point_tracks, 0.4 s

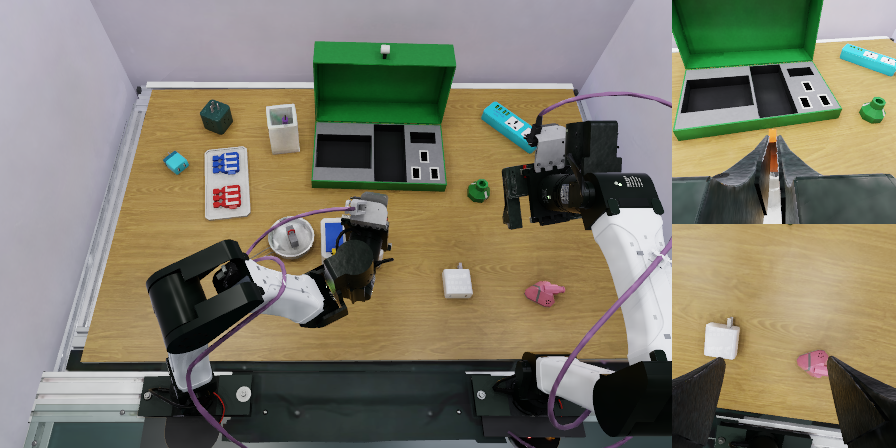R 340 -22 867, -11 -9 99, 98 -16 9, 82. L 75 -37 918, 22 -87 44, 97 16 -17, 5. Camera 947, 0 -49 -87
0: (567.4, 216.1, 0.748)
1: (501.0, 216.1, 0.862)
2: (555.4, 206.8, 0.872)
10: (363.1, 262.5, 0.865)
11: (382.6, 205.5, 0.916)
12: (369.3, 203.4, 0.920)

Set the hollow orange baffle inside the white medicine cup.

0: (567.4, 216.2, 0.748)
1: (500.7, 216.2, 0.863)
2: (555.5, 206.9, 0.872)
10: (359.2, 269.0, 0.882)
11: (377.4, 214.2, 0.939)
12: (367.1, 212.2, 0.941)
